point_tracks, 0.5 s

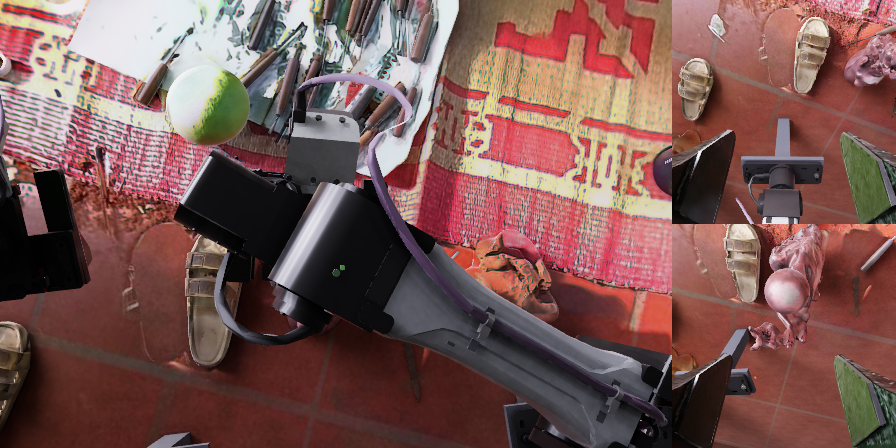R -36 32 618, -10 -14 99, 99 7 11, 86. L -287 30 584, -4 -24 97, 99 -11 2, 86. Camera 1090, 0 -15 -99
0: (306.9, 284.2, 0.500)
1: (247.4, 252.6, 0.612)
2: (352.5, 259.8, 0.624)
10: (-33.4, 301.7, 0.468)
11: (90.7, 249.1, 0.585)
12: (-21.5, 261.8, 0.583)

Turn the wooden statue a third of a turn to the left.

0: (282.6, 288.1, 0.505)
1: (228.9, 248.0, 0.617)
2: (333.7, 262.2, 0.629)
10: (-33.4, 301.7, 0.468)
11: (90.9, 249.0, 0.585)
12: (-21.8, 261.8, 0.583)
